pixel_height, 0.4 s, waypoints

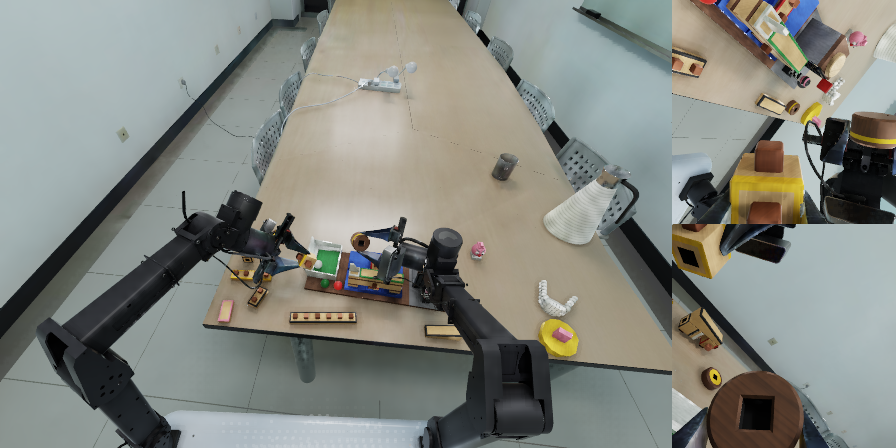R 80 560 450, -93 3 36, 17 -85 50, 43. L -69 562 404, 77 62 14, 49 -71 51, 31. Camera 820, 1 74 67, 100 -2 0

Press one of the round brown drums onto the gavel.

R340240249510503505457 L303258257501501500469
